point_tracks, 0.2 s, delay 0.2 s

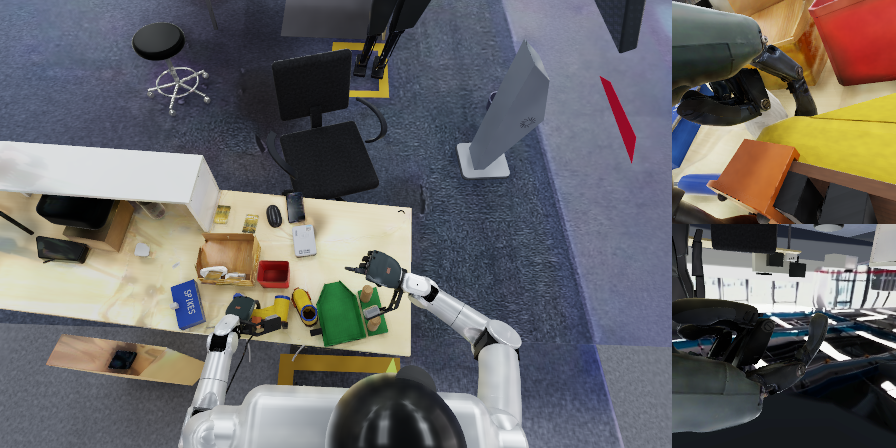R 66 148 1116, -68 -13 72, -65 -35 -67, 71, tips 24 76 132, 1 178 141, -23 94 76, -48 99 82, -69 120 74. L -281 332 1301, 16 48 86, -10 88 -47, 55, tips 19 -59 76, 11 -152 142, -18 -101 65, -33 -120 76, -54 -128 64. Camera 1357, 2 -45 -89
0: (388.6, 282.2, 1.029)
1: (366.7, 276.4, 1.146)
2: (348.4, 268.6, 1.085)
3: (0.024, 0.076, 0.132)
4: (0.001, 0.178, 0.141)
5: (-0.023, 0.094, 0.076)
6: (-0.048, 0.099, 0.082)
7: (-0.069, 0.120, 0.074)
10: (244.5, 308.0, 1.197)
11: (255.0, 328.1, 1.283)
12: (259.2, 307.1, 1.318)
13: (0.019, -0.059, 0.076)
14: (0.011, -0.152, 0.142)
15: (-0.018, -0.101, 0.065)
16: (-0.033, -0.120, 0.076)
17: (-0.054, -0.128, 0.064)

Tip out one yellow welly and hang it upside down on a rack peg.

0: (388.6, 282.1, 1.029)
1: (367.2, 276.6, 1.148)
2: (347.9, 268.4, 1.083)
3: (0.024, 0.077, 0.132)
4: (0.001, 0.177, 0.141)
10: (233.2, 296.3, 1.136)
11: (252.3, 309.2, 1.232)
12: (253.8, 301.0, 1.243)
